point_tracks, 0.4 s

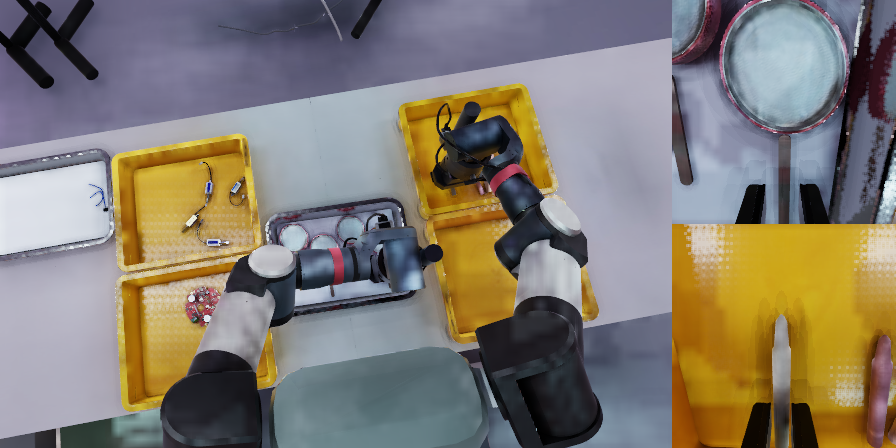R 295 -106 1207, 1 28 96, 98 -21 5, 10. L 125 108 1147, -1 17 99, 99 -17 4, 17. Camera 1168, -1 -26 -97
0: (463.4, 163.2, 1.092)
1: (446.1, 183.6, 1.206)
2: (457.3, 181.2, 1.208)
10: (394.5, 264.1, 1.029)
11: (395.2, 267.1, 1.148)
12: (380.3, 269.8, 1.146)

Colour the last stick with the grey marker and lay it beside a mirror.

0: (462.1, 164.1, 1.101)
1: (446.9, 183.9, 1.215)
2: (454.4, 182.3, 1.216)
10: (374.1, 246.5, 0.960)
11: (379.8, 253.7, 1.078)
12: (360.0, 257.3, 1.077)
